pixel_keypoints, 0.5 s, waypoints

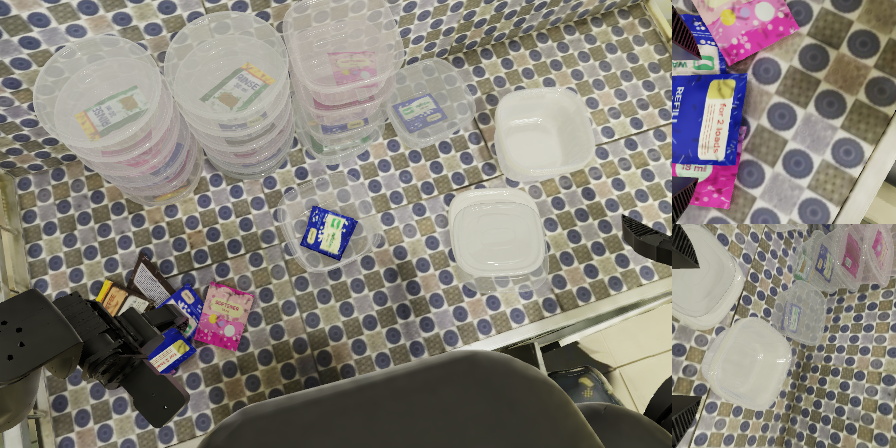R 393 -38 686, -50 -40 77, 78 -60 19, 94. L -274 191 809, 3 28 96, -70 69 -18, 89. Camera 847, 0 -31 -95

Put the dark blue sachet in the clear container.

L296681518301724515351652515
